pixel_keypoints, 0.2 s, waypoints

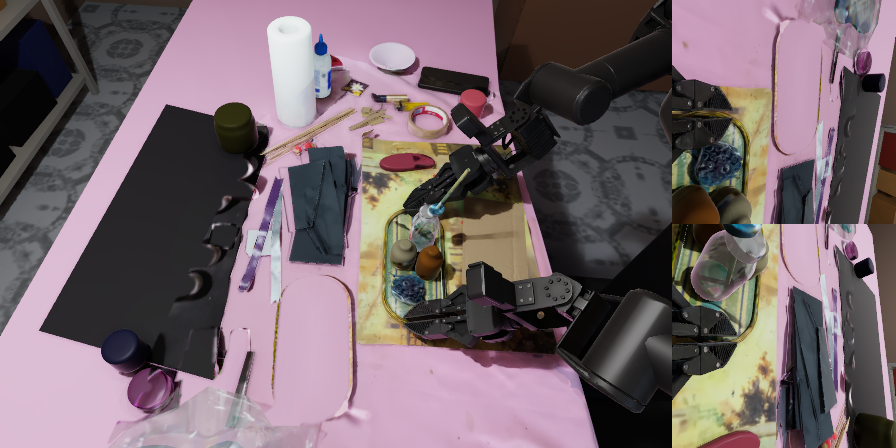R 147 -36 885, -74 51 43, -10 -72 69, 8. L 128 161 746, -74 24 63, 10 -89 46, 9. Camera 723, 0 -58 -81

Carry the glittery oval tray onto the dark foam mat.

R628414490577472495574461489 L647628486578635485578653491
